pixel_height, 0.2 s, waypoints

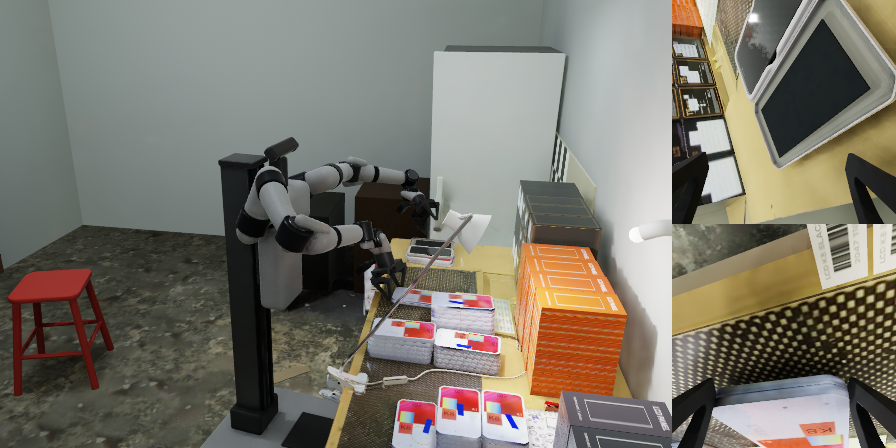R 185 839 1678, 30 94 -18, 52 0 86, 83. L 362 783 2131, 27 54 -80, -33 83 45, 89. Base. Camera 863, 0 34 94, 100 0 0

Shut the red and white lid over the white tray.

R394293019501503500489 L432225081499500497501 B500500500
